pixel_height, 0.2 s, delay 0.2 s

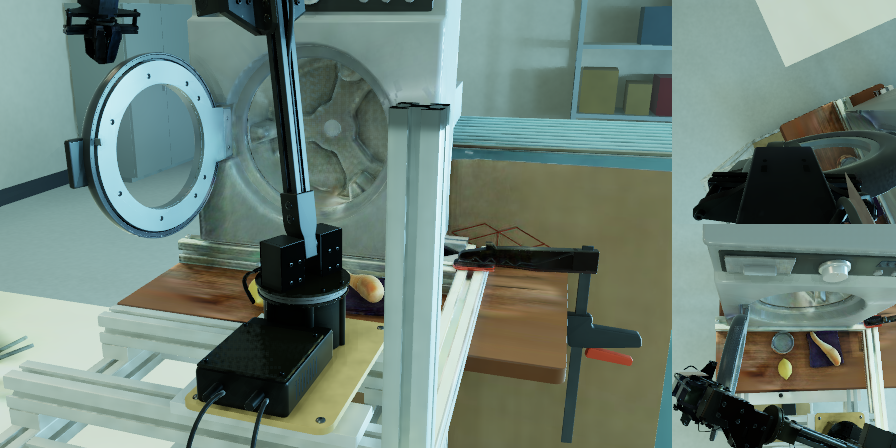R -303 48 911, -23 95 19, 67 1 74, 0. Camera 392, 0 29 96, 100 0 0

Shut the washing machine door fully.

R102065329498500498500
